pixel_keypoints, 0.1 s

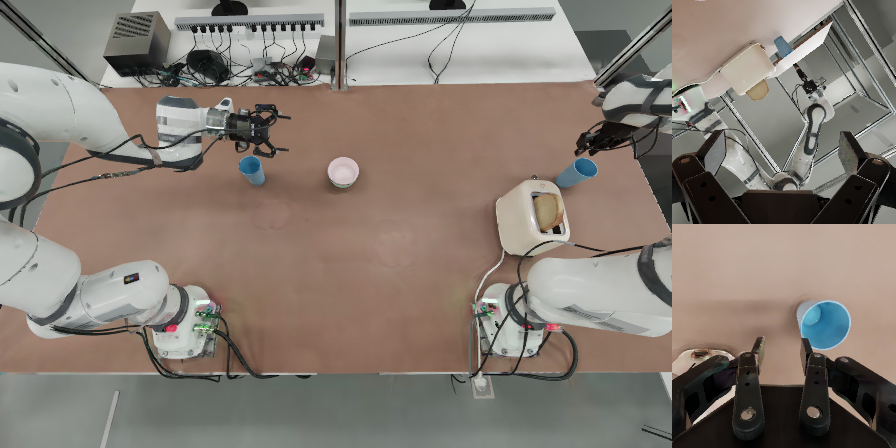R 829 -237 869, 10 34 93, 99 -4 -9, 37. L -138 -271 793, 98 8 16, 12 -96 -26, 84. Camera 932, -1 -35 -94

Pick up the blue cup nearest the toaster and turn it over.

R779364529741400525756399525 L411359493451331475452392484
